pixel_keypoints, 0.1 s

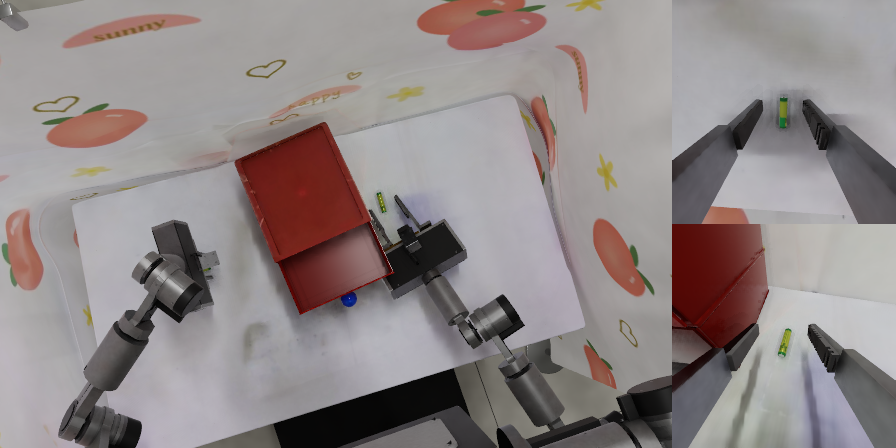R 100 -31 1272, -43 -73 53, 87 -49 3, 52. L -261 85 1262, 8 6 100, 33 94 -8, 41. Camera 1309, 0 -8 -100

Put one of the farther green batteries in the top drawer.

R579543498535487498564464498 L351564500375588500365540500
